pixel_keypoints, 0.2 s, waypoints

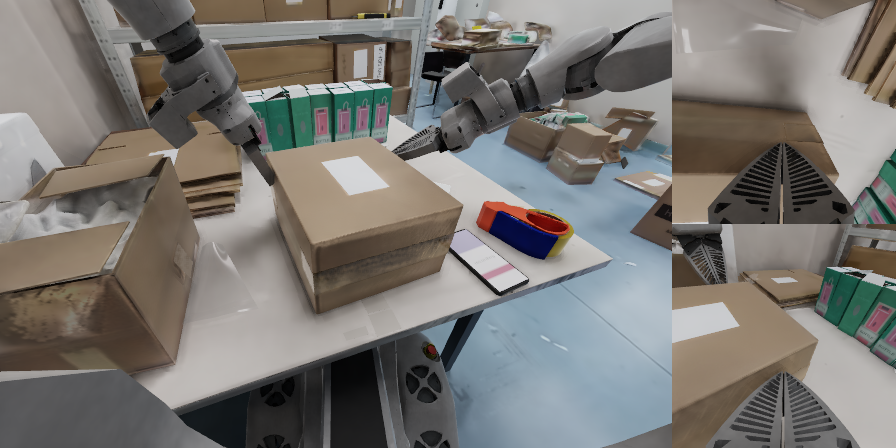R 131 -153 615, -77 30 56, 22 -70 68, 0. L -130 -89 536, 27 55 79, -51 -61 61, 0. Base. Camera 1162, -2 -78 -63

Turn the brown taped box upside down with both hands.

R611361504558403502559396503 L399358499432429499436437499 B500499500
